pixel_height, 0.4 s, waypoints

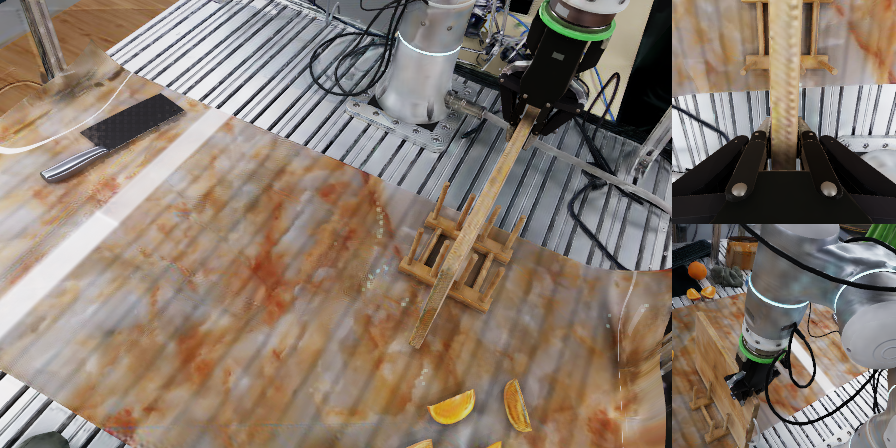R 328 546 611, 0 100 -1, -87 1 49, 19. Camera 771, 8 79 61, 100 -10 0

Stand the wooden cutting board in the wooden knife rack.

R517136221501500500481
